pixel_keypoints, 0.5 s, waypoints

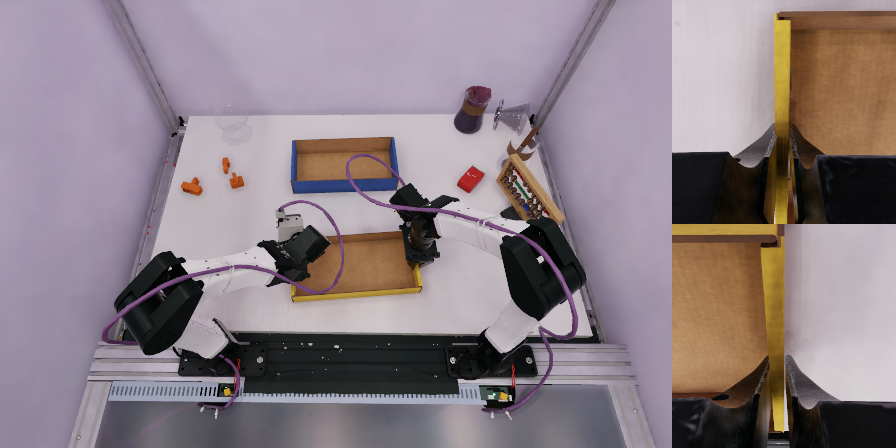R 202 101 1018, 2 33 94, 100 -8 1, 9. L -110 115 1023, -8 -10 99, 100 -7 7, 8. Camera 966, -2 -49 -87

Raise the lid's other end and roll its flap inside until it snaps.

R586535503567552504586550505 L458584500466567500458568501
